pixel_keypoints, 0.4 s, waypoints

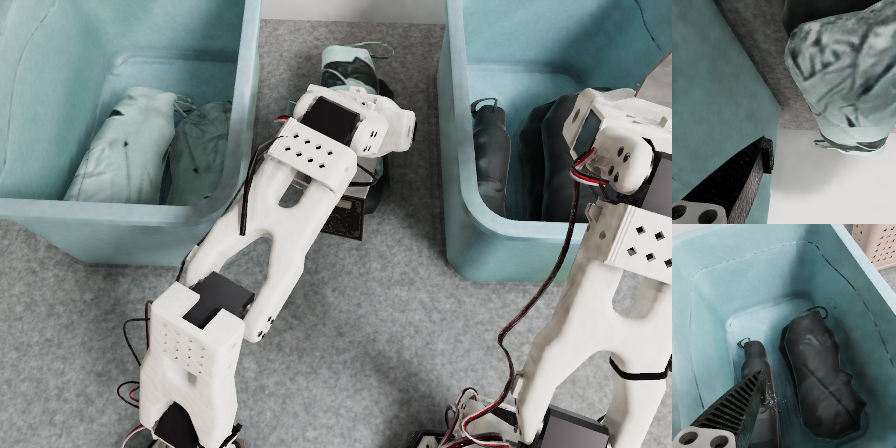R 201 -75 400, 23 -39 89, 93 36 -8, 84. L 37 -92 520, 29 -16 94, -95 -19 26, 90. Camera 563, 1 -40 -92

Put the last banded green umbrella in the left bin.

R832416500709302500854381499 L505362645491339608588363617
